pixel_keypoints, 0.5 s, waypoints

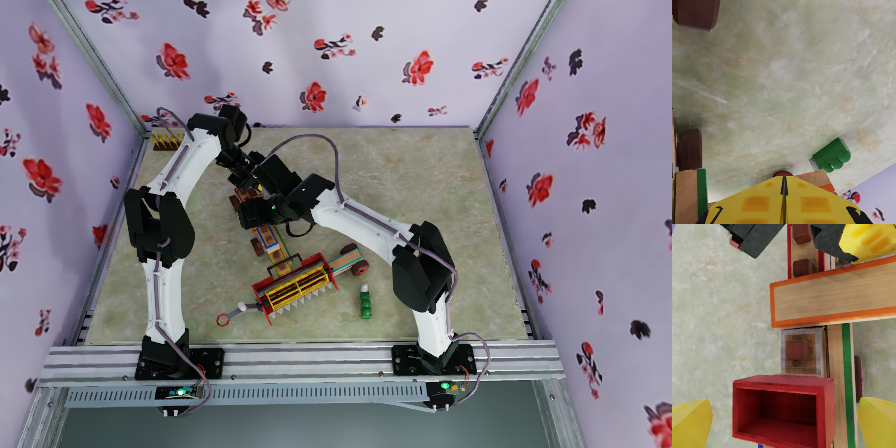R -179 -20 854, -57 16 81, 79 -19 59, 75. L -185 -102 948, 48 43 76, 61 -79 6, 0. Camera 912, 2 -48 -88

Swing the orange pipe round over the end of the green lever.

R448473500407493497444483502 L401406492434439494429448494
